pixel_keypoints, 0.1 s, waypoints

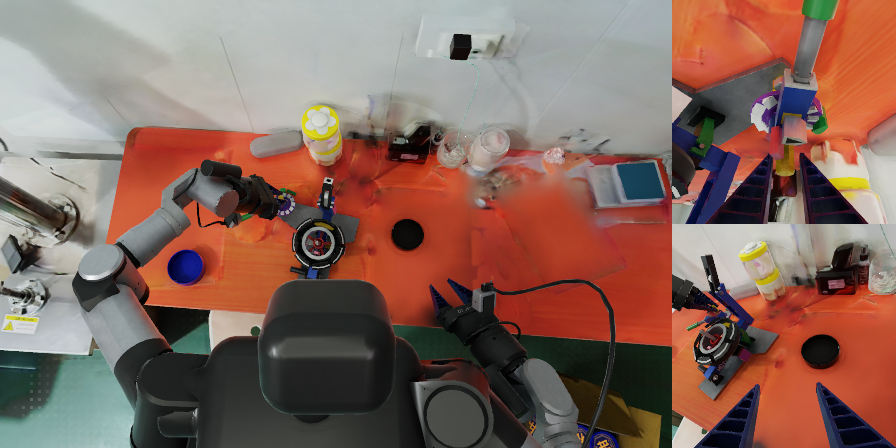R 242 140 1038, -43 -65 63, 90 -22 38, 50. L -147 -70 1226, 42 2 91, -51 -82 26, 25. Camera 1244, 0 -31 -95

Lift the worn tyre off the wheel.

R637652501591598500618583502 L418456493440449494449473492
